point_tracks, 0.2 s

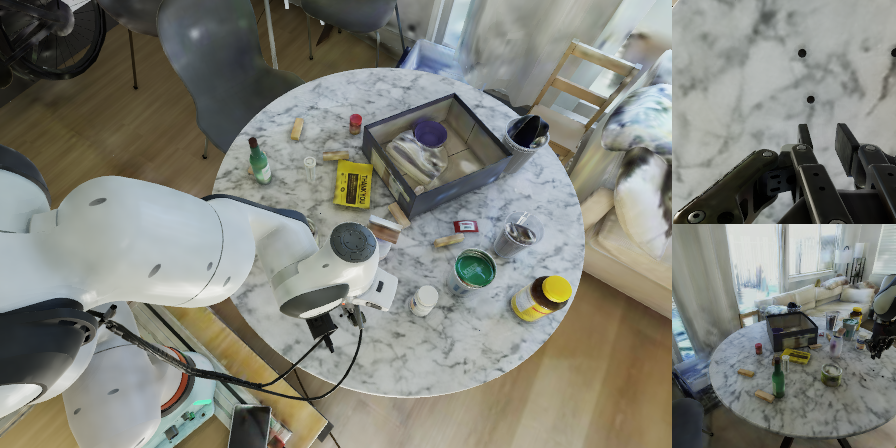R 21 184 868, -1 46 89, -40 -81 42, 25. Camera 933, 0 -45 -89
0: (347.4, 289.0, 0.761)
1: (349.5, 314.8, 0.858)
2: (341.3, 296.7, 0.877)

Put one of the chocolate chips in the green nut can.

0: (345.3, 295.6, 0.782)
1: (348.1, 319.6, 0.879)
2: (340.3, 302.0, 0.898)
